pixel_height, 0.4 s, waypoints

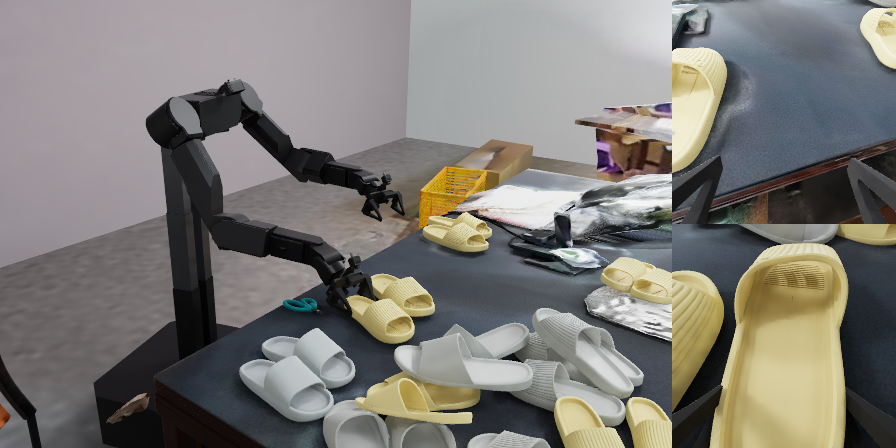R 69 775 1471, 55 52 -66, -77 0 -64, 81. L 191 697 1995, 50 50 -71, -82 0 -58, 100. Camera 795, 0 34 94, 100 0 0

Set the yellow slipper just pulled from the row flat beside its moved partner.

R362307019501501501519 L391215098500500500501
